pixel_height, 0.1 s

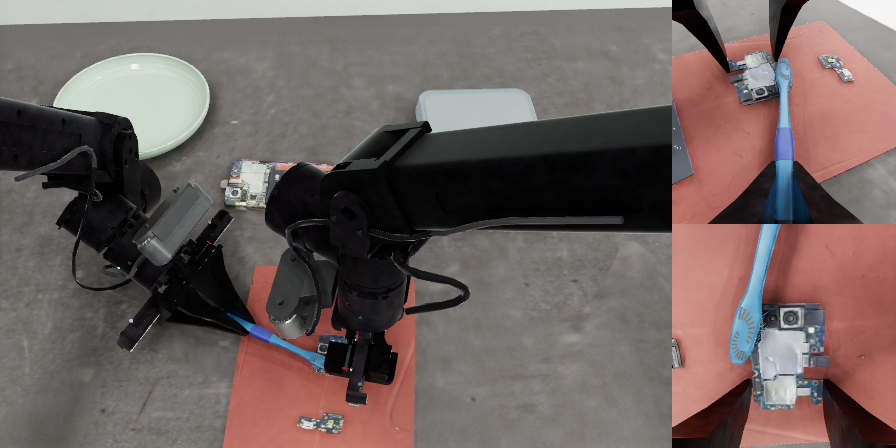R 32 597 324, 0 100 -1, 20 1 98, 42. L -95 591 355, 78 50 -39, -46 3 -89, 9. Camera 612, 0 78 63, 100 0 0

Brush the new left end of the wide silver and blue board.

R369353015500500500495 L239326020501501501491
